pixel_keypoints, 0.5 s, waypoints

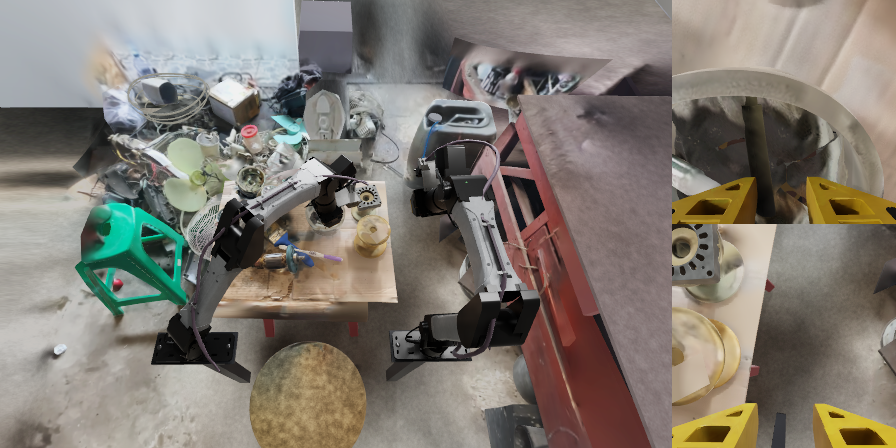R 227 -50 917, -11 6 99, 98 -15 11, 23. L -21 -21 1074, 7 40 91, 46 80 -39, 21. Camera 988, 2 -50 -87

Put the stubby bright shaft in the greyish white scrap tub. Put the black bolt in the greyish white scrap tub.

R605462500578473500596469500 L484444436495478447489464444
